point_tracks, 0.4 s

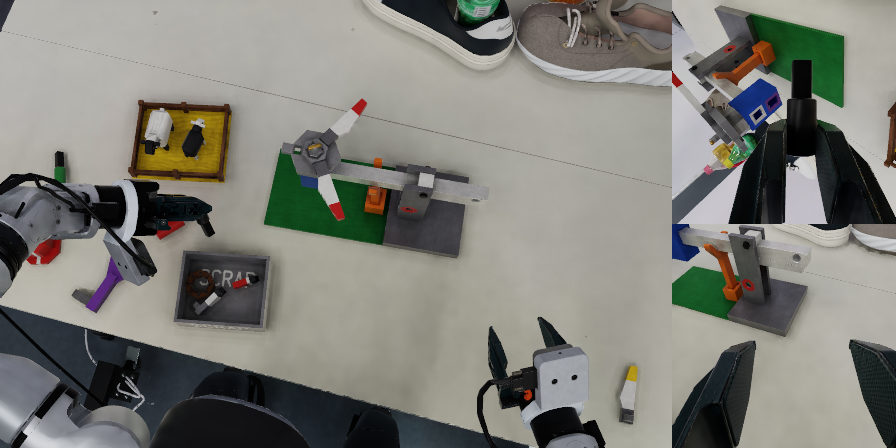R 206 121 796, -19 -77 61, 98 -18 7, 54. L -166 -20 862, 77 -1 63, -63 -13 77, 14. Camera 947, 0 -29 -96
0: (559.2, 432.6, 0.722)
1: (486.9, 338.0, 0.793)
2: (549.8, 325.2, 0.798)
10: (102.9, 207.2, 0.785)
11: (192.8, 206.1, 0.875)
12: (206.4, 209.3, 0.848)

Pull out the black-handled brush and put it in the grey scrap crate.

0: (559.1, 432.5, 0.722)
1: (486.6, 338.0, 0.793)
2: (549.9, 325.1, 0.798)
10: (117.8, 226.3, 0.770)
11: (197.6, 239.2, 0.868)
12: (206.8, 245.4, 0.856)
